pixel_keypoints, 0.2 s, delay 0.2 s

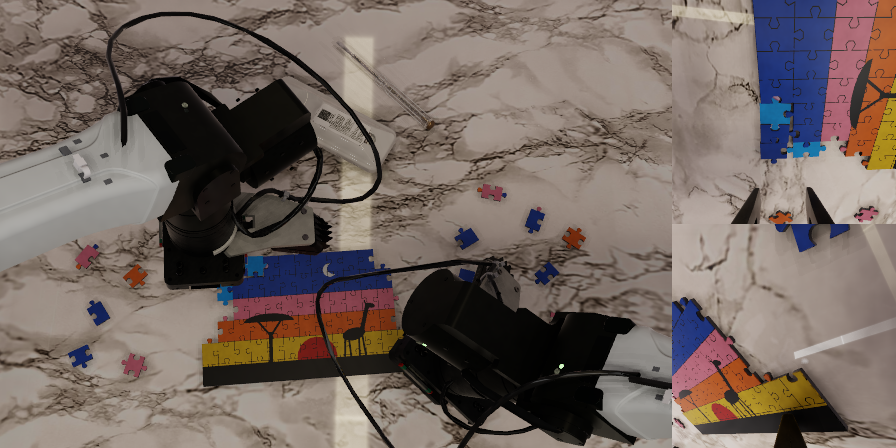R 67 125 849, -45 9 89, 69 67 28, 0. L -118 34 848, -5 37 93, 9 93 -36, 28. Camera 859, 2 -32 -95

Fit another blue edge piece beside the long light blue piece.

R651703506573683509587704508 L367468497384571501382506498
